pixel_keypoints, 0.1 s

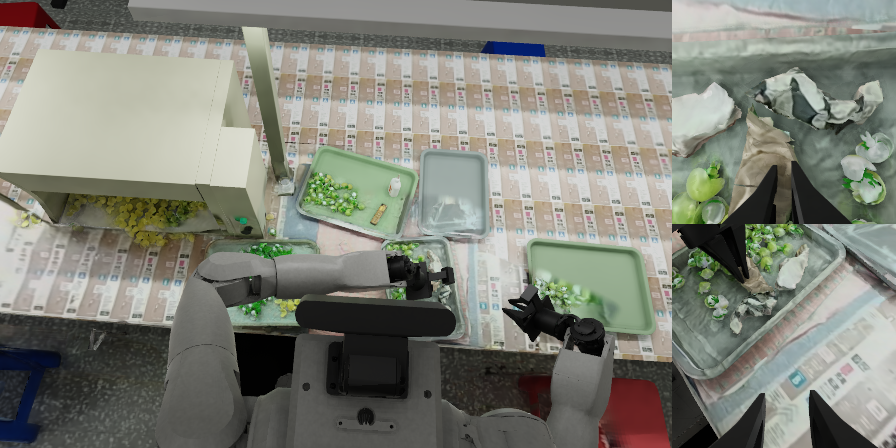R 451 216 1161, -53 -17 83, 69 -66 30, 26. L 266 187 1297, 52 35 78, 1 91 -41, 9. Camera 1297, 2 -40 -92

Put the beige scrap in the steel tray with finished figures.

R715648500666635499678612501 L573583507589603509588593506
